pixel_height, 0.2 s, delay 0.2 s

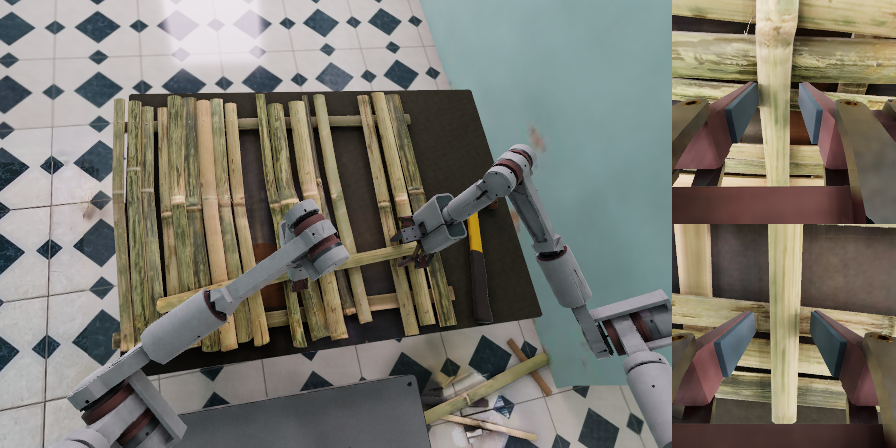R 286 823 274, -18 98 -5, -26 0 97, 50. L 56 824 217, 4 100 1, 28 0 -96, 37. Camera 873, 16 92 36, 98 -17 0

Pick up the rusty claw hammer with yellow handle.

R415240101500520501499 L292265075499456500501
